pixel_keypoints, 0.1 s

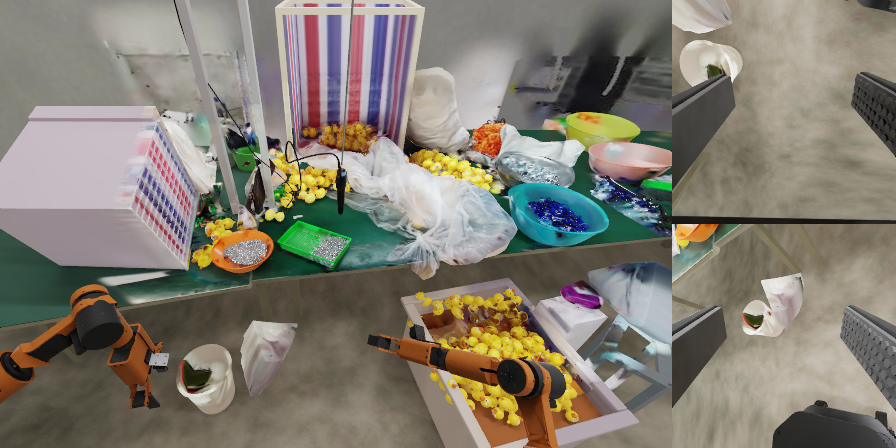R 112 283 758, -48 17 86, 84 37 40, 72. L -405 375 734, 0 77 64, 19 63 -76, 73. Base. Head 0 39. Camera 874, 1 -77 -64

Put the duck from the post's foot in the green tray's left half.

R582691500530671498562684502 B509502494
